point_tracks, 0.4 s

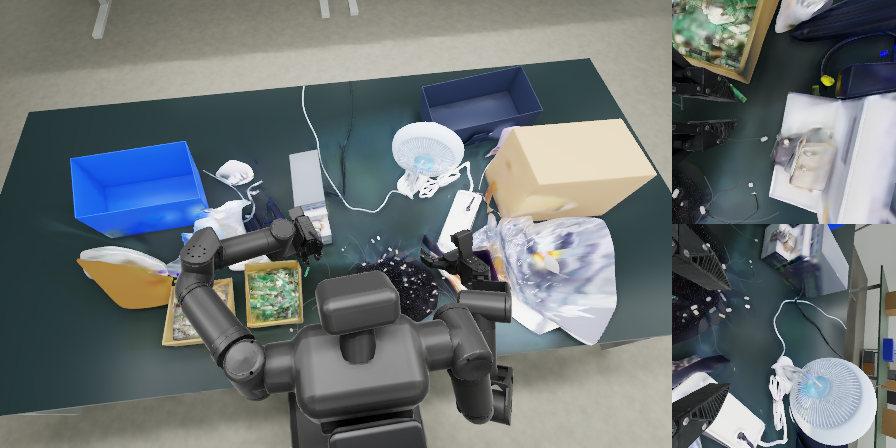R 325 57 1237, -32 -39 87, 92 -36 18, 108. L -88 129 1376, 2 44 90, 92 -37 16, 26. Camera 1351, -2 -45 -89
0: (456.7, 258.2, 1.134)
1: (417.7, 248.4, 1.226)
2: (451.6, 234.2, 1.249)
10: (309.0, 246.5, 1.268)
11: (317.8, 256.9, 1.379)
12: (306.0, 261.7, 1.372)

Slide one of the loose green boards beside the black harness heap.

10: (309.2, 247.8, 1.280)
11: (318.3, 259.7, 1.388)
12: (305.6, 261.3, 1.387)
